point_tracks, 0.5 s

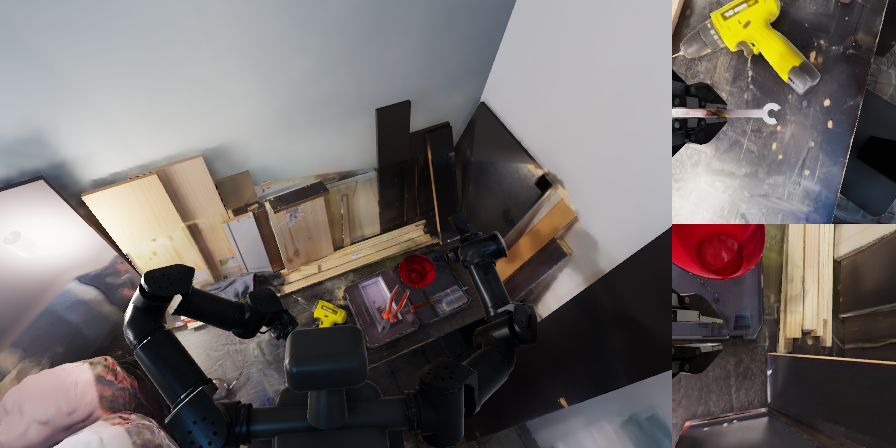R 418 112 1443, -15 18 97, 92 -33 20, 21. L -156 353 1296, 7 49 87, -79 56 -25, 8. Camera 1395, -2 -52 -85
0: (466.9, 251.1, 1.326)
1: (446.5, 256.8, 1.438)
2: (456.3, 252.9, 1.447)
10: (281.0, 322.2, 1.192)
11: (284.4, 335.3, 1.292)
12: (291.5, 329.9, 1.299)

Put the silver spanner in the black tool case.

0: (466.9, 251.0, 1.326)
1: (446.6, 256.8, 1.438)
2: (456.2, 253.0, 1.447)
10: (322.2, 305.3, 1.218)
11: (326.3, 317.0, 1.322)
12: (331.5, 313.8, 1.324)
